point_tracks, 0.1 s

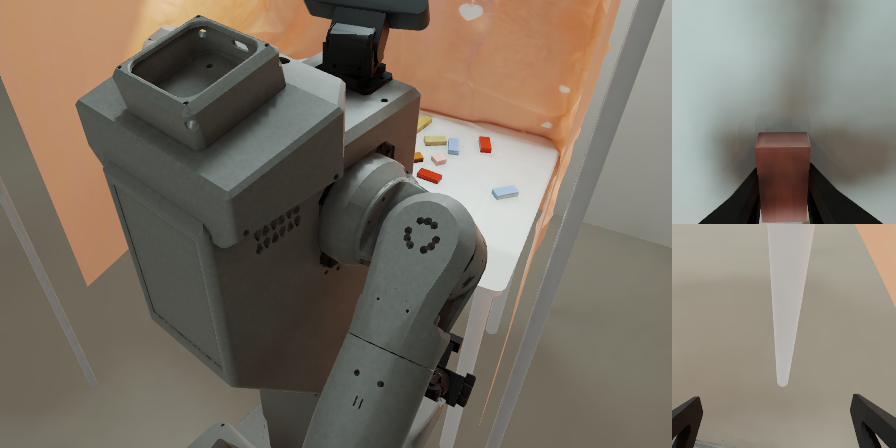R 241 322 1295, 40 0 92, 86 34 -38, 89. L 67 -142 1503, 0 75 67, -100 -4 5, 27. Base. Head 22 52. Camera 912, 0 -74 -67
0: (432.4, 385.4, 1.185)
1: (423.4, 361.1, 1.315)
2: (470.1, 382.9, 1.274)
10: (363.8, 127.3, 1.423)
11: (353.2, 167.5, 1.504)
12: (371.6, 168.1, 1.502)
base: (0.000, 0.000, 0.000)
head: (0.384, 0.905)

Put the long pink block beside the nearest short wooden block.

10: (364.0, 125.5, 1.421)
11: (353.8, 165.9, 1.501)
12: (370.5, 166.5, 1.500)
